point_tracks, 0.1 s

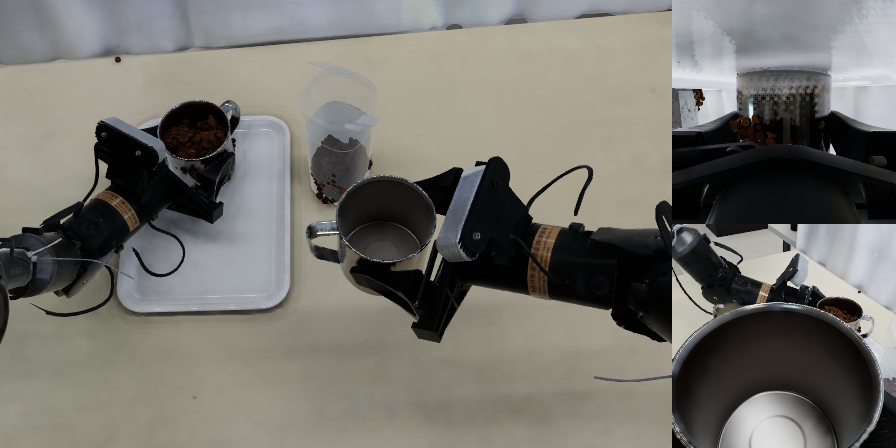R 42 10 691, -85 -13 51, 39 -82 43, 79. L -164 -91 943, 50 -58 64, -85 -47 24, 79. Camera 836, -1 -47 -88
0: (517.9, 255.8, 0.630)
1: (362.9, 283.6, 0.670)
2: (404.1, 189.5, 0.713)
10: (129.3, 204.1, 0.865)
11: (163.8, 128.6, 0.955)
12: (231.6, 165.9, 0.930)

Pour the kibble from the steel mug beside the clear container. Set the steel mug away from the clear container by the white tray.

0: (517.8, 255.8, 0.630)
1: (372.0, 262.9, 0.679)
2: (395.9, 208.3, 0.704)
10: (130.9, 205.0, 0.867)
11: (179.3, 137.8, 0.952)
12: (219.2, 159.9, 0.937)
